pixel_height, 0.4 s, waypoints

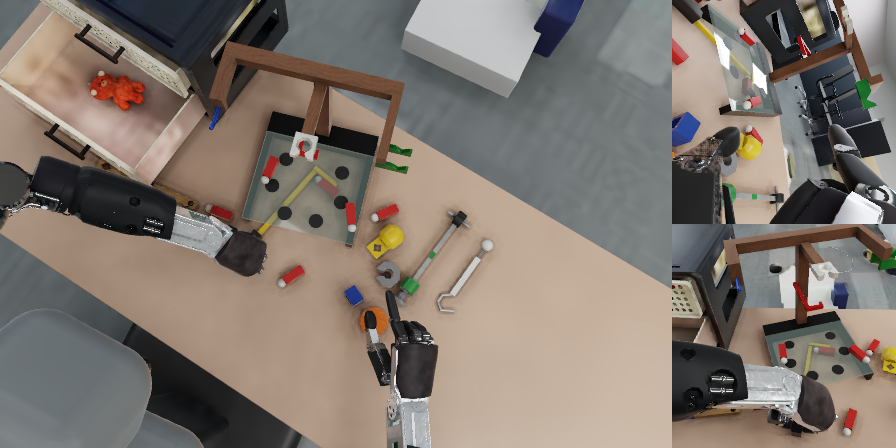R 81 952 90, -27 20 94, 34 -89 29, 69, tips 22 -3 163, 10 80 151, -2 34 79, -16 33 80, -26 24 71. L -157 1085 193, 6 98 18, 77 8 -64, 19, tips -23 27 160, -10 55 147, 2 34 81, 17 32 80, 27 23 72. Camera 1097, 1 97 23, 100 -1 0

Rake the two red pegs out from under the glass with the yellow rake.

R380306146500500500504t500501500i500499500 L220284013500500500481t500500500i500500500
